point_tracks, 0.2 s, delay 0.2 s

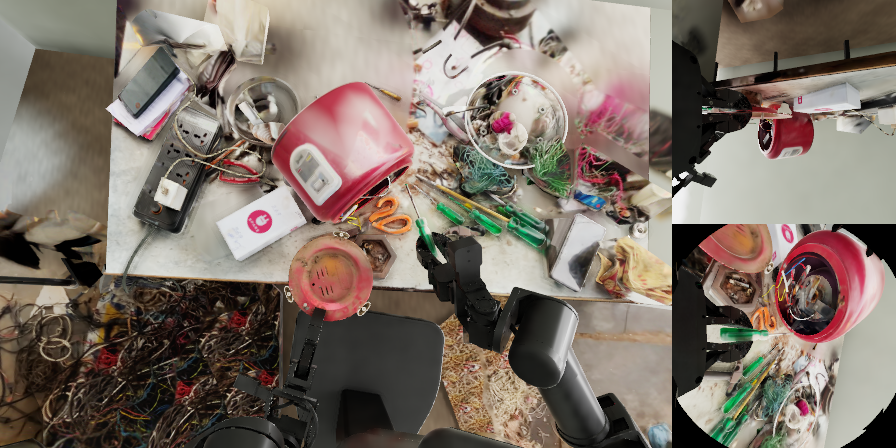R 204 38 869, -19 -53 83, 96 -28 4, 23. L -37 199 869, 27 -91 30, 3 -30 -95, 3. Camera 975, 0 -17 -99
0: (452.1, 275.9, 0.769)
1: (419.2, 244.0, 0.868)
2: (437.8, 238.4, 0.870)
10: (303.0, 369.5, 0.833)
11: (319.2, 313.5, 0.858)
12: (319.3, 314.3, 0.880)

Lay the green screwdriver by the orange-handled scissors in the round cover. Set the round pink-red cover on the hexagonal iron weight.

0: (456.0, 274.3, 0.764)
1: (425.6, 241.8, 0.863)
2: (434.1, 238.7, 0.864)
10: (311.1, 345.8, 0.847)
11: (339.0, 296.7, 0.871)
12: (338.4, 297.6, 0.890)
